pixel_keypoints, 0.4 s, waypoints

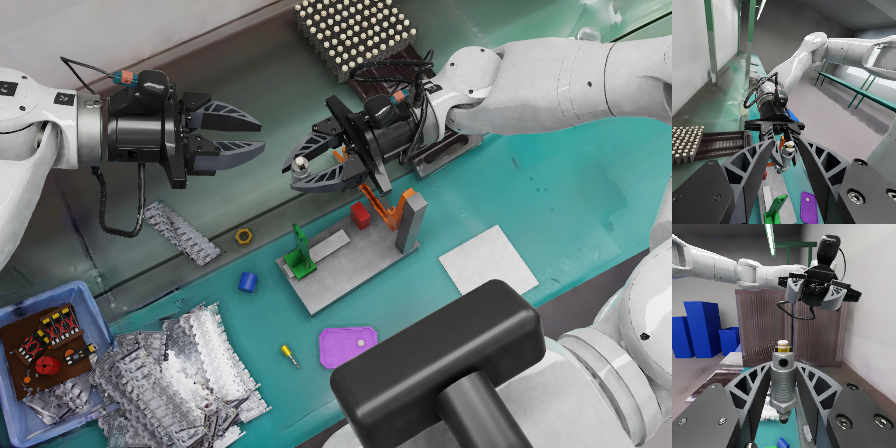R -46 -61 846, -88 44 -17, -47 -82 32, 24. L -96 -100 773, 94 -1 35, 22 79 -57, 39. Camera 1071, 0 -36 -93

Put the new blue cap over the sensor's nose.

R546369500468438504460418495 L318384509415433564391394567
